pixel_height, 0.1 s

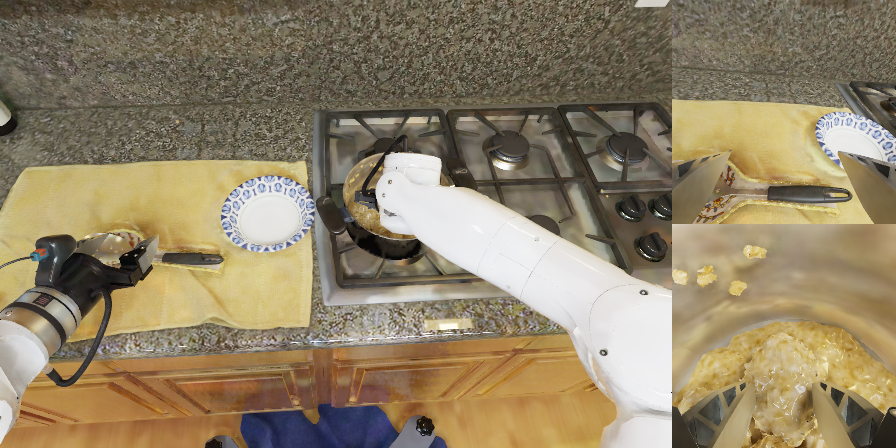R 123 707 510, 5 83 55, 99 0 -10, 32. L -321 598 358, 16 42 89, 98 -15 -10, 85. Camera 770, 1 84 54, 100 -2 0

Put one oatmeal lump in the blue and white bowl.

R391201066500500500468
